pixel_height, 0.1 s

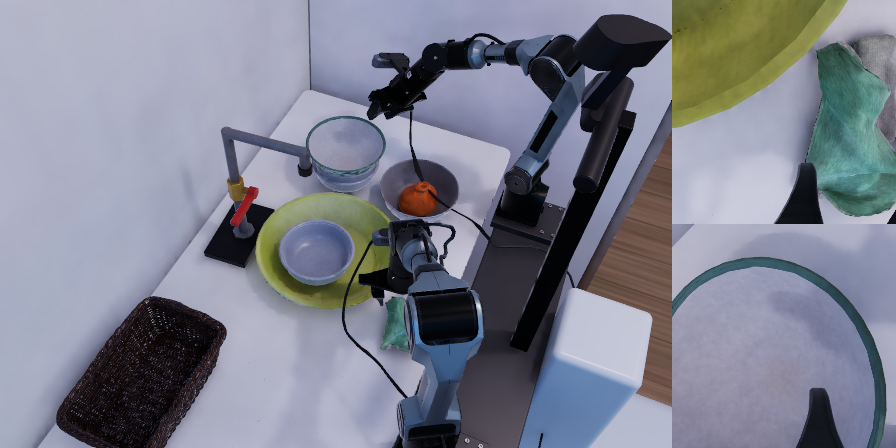R 102 1019 1155, -53 84 14, 78 41 48, 45. L 124 1080 689, 1 100 8, 100 -1 0, 63. Camera 1186, 0 78 63, 100 0 0

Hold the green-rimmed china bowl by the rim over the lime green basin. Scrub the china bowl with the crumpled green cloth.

R384115157501499500499 L400302094520502500499
